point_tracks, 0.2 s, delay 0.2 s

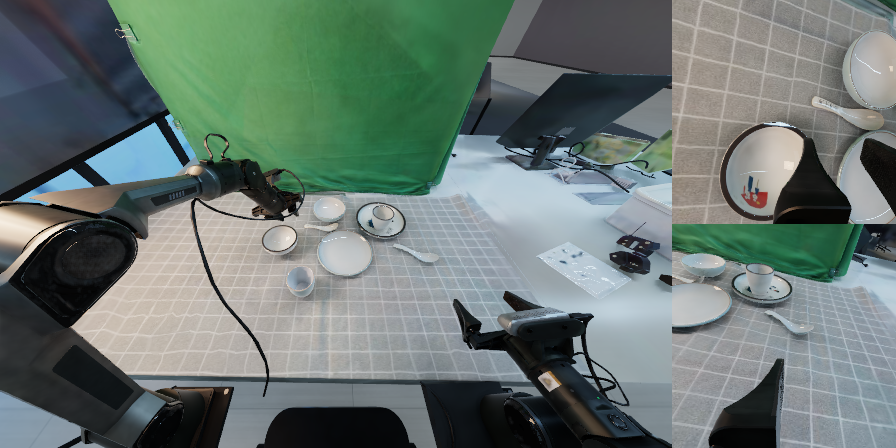R 307 163 388, -3 -42 91, 98 -17 -5, 99. L -147 -30 581, 22 32 92, 95 -29 -12, 43. Camera 527, 2 -68 -73
0: (545.1, 367.5, 0.279)
1: (455.5, 307.3, 0.391)
2: (514.3, 298.4, 0.385)
10: (266.9, 196.4, 0.470)
11: (297.9, 211.3, 0.577)
12: (279.1, 217.3, 0.585)

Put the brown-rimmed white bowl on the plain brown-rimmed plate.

10: (280.7, 190.1, 0.510)
11: (307.4, 205.5, 0.616)
12: (290.0, 211.7, 0.623)
